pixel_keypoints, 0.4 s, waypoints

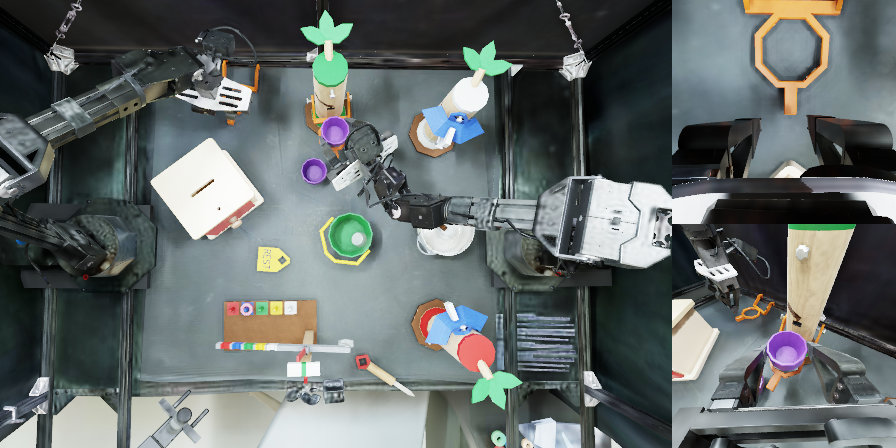R -2 -189 757, -56 -74 36, 81 -59 5, 56. L -245 -240 804, -4 1 100, 98 20 3, 36. Camera 852, 3 -6 -100

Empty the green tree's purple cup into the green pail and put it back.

R533422507486374506511348506 L371305500403339500375330500
